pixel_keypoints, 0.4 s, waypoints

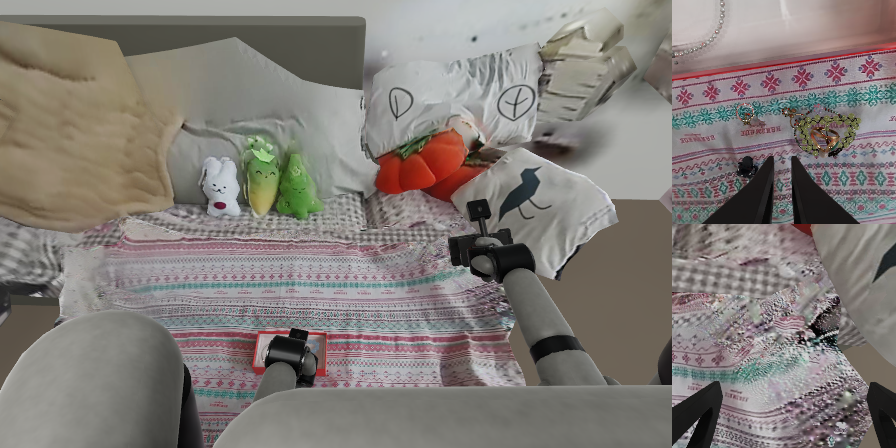R 337 49 813, 13 -8 99, 97 -17 -14, 89. L -106 380 758, -7 63 78, 98 17 -5, 11. Base. Camera 901, 0 -69 -72

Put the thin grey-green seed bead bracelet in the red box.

R652541500 L447739510458765503447766498 B500500500
